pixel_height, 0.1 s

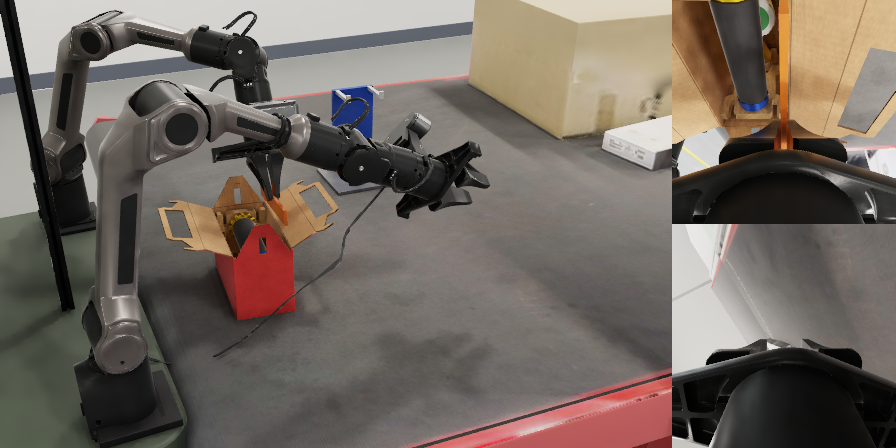R 198 487 1031, 82 45 35, -55 79 27, 33. L -102 521 1097, 19 82 -54, 95 -2 30, 4. Camera 692, 0 47 88, 100 0 0

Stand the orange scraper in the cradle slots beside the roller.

R473189204499500500499 L266192170500502502496
